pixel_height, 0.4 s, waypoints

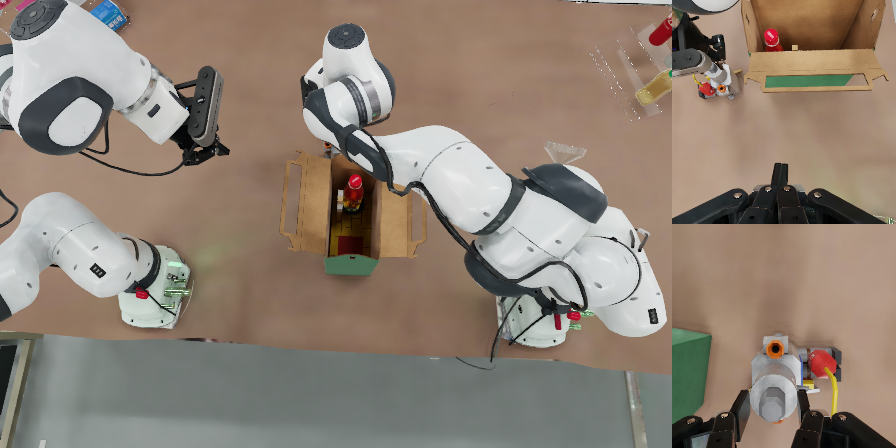R 24 956 518, 1 100 0, -15 0 99, 45. L -217 701 340, 34 94 -2, -6 0 -100, 0. Camera 1114, 1 96 26, 100 -1 0

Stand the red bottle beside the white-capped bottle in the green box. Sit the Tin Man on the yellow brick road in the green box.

R342132158500500500460 L221150414500500500501
